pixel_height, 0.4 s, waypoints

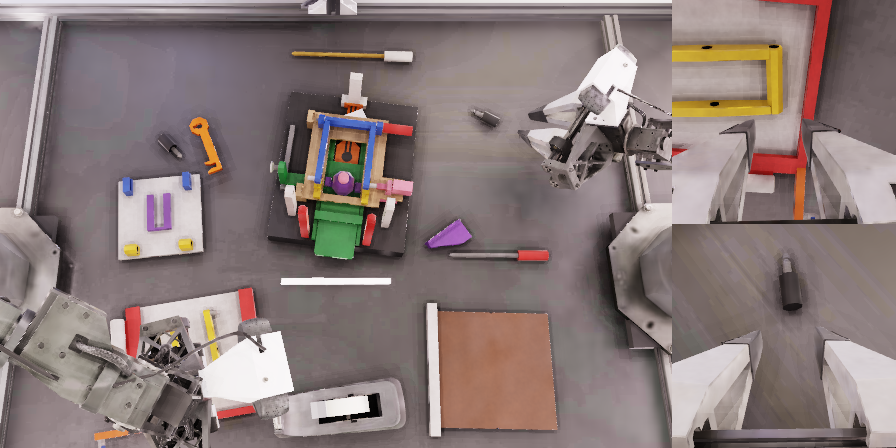R 286 743 367, -62 65 43, 58 1 82, 29. L -149 706 18, 0 100 2, 25 2 -97, 25. Camera 798, 1 96 30, 100 -1 0

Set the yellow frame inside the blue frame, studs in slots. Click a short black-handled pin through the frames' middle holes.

R531126052501497500501 L196389075501499502501
